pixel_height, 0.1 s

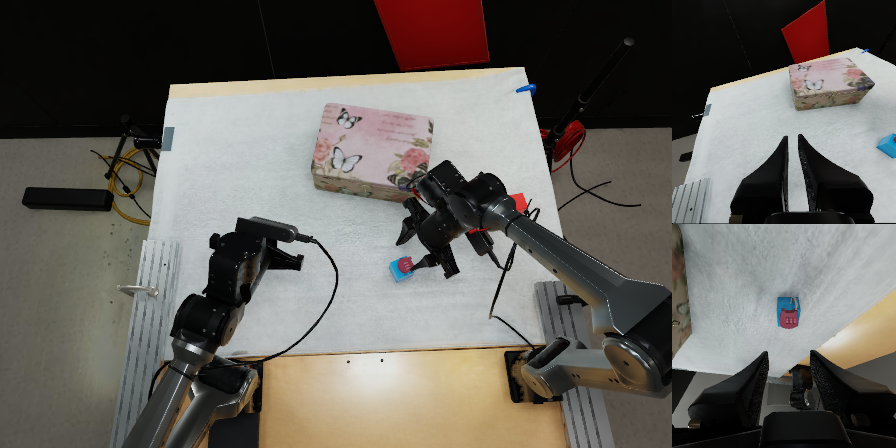R 125 831 259, -44 88 -20, 44 1 -90, 50. L -130 767 283, 19 59 79, 97 2 -25, 11. Camera 950, -1 93 36, 100 2 0

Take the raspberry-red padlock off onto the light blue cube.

done
